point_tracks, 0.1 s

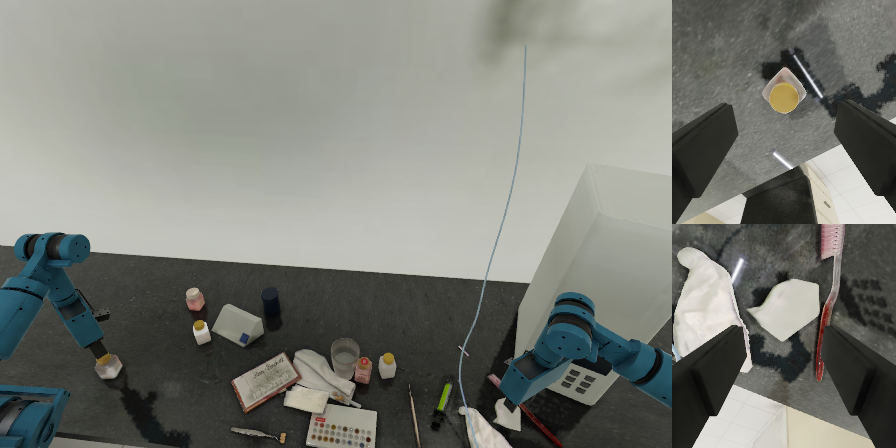R 410 392 715, 0 83 56, 90 -24 36, 50. L -590 294 782, -1 83 55, 77 36 -53, 64. Base. Camera 802, 1 -83 -55
0: (538.2, 368.1, 0.648)
1: (508.3, 406.3, 0.702)
2: (530.1, 392.5, 0.728)
10: (73.1, 310.5, 0.716)
11: (101.3, 354.0, 0.760)
12: (88.5, 334.7, 0.805)
base: (0.000, 0.000, 0.000)

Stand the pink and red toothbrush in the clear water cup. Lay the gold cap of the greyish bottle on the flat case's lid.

0: (536.7, 368.8, 0.653)
1: (506.7, 406.6, 0.707)
2: (527.8, 392.7, 0.733)
10: (73.1, 310.5, 0.716)
11: (101.3, 354.0, 0.760)
12: (88.6, 334.7, 0.804)
